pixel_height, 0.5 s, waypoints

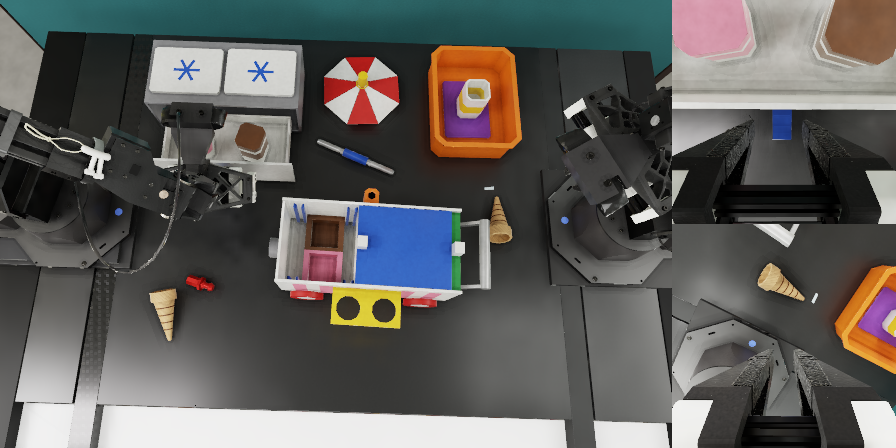R 315 559 211, -17 98 0, -47 -9 88, 17. L -190 738 267, 1 91 42, 100 1 -4, 36. Camera 791, 1 97 26, 100 -1 0

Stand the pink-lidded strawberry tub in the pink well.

R577177232500500500501 L216182065500501499501
